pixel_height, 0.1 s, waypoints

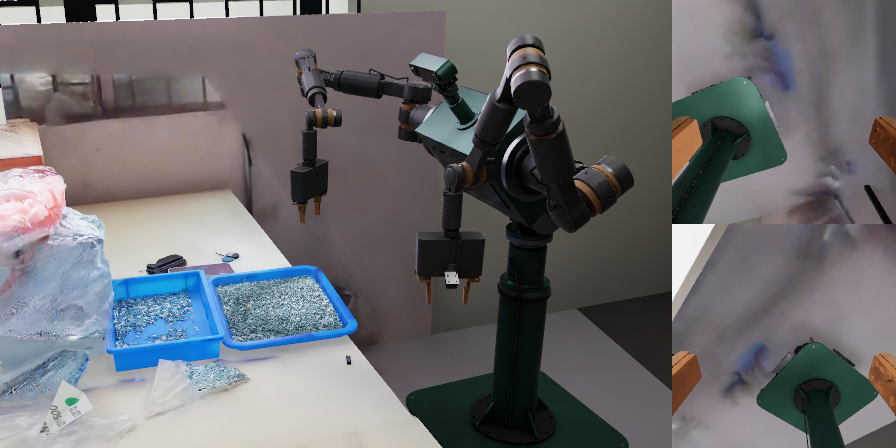R -75 736 2096, -1 100 0, 49 0 87, 72. L 244 737 1547, 0 100 0, -100 0 -3, 72. Base. Head 0 37. Camera 840, 0 34 94, 100 0 0

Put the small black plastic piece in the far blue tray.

R310215103500500500500 L447298103501501500500 B521500500
